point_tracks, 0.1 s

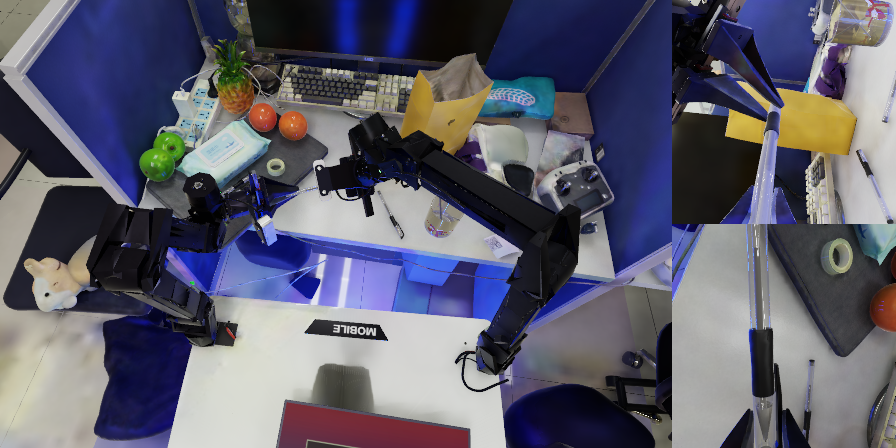R 18 -94 857, -45 7 89, -22 -97 -4, 13. L -92 -69 850, 97 -22 14, 1 56 83, 8. Camera 894, 1 -47 -88
0: (373.8, 169.7, 0.750)
1: (345.9, 187.8, 0.857)
2: (342.4, 172.6, 0.856)
10: (236.7, 203.6, 0.833)
11: (293.5, 195.8, 0.861)
12: (292.2, 187.5, 0.838)

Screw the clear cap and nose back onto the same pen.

0: (368.4, 171.3, 0.744)
1: (335.5, 187.8, 0.845)
2: (333.3, 178.6, 0.844)
10: (237.8, 204.0, 0.833)
11: (294.5, 195.4, 0.857)
12: (293.7, 189.6, 0.840)
